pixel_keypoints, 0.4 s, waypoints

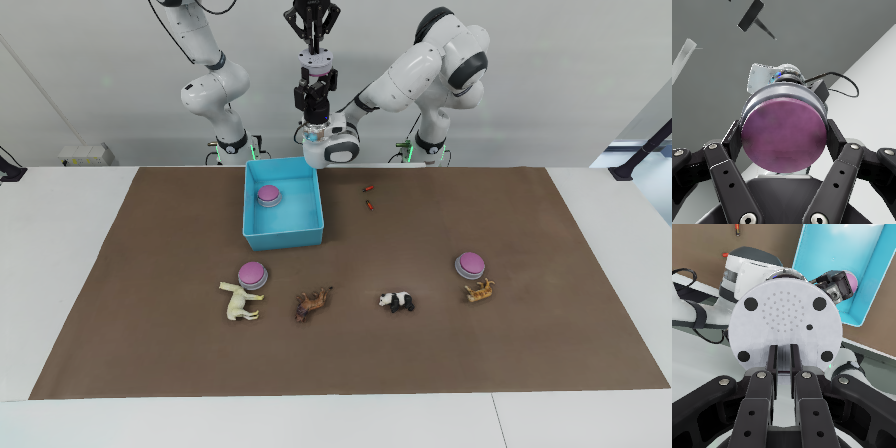R -54 -433 781, -1 59 81, -92 30 -23, 12. L -49 -404 796, 5 -56 -83, 64 -62 45, 79. Camera 891, 2 -58 -81

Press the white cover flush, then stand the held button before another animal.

R448133430462217441446221437 L481321499488253489473266511
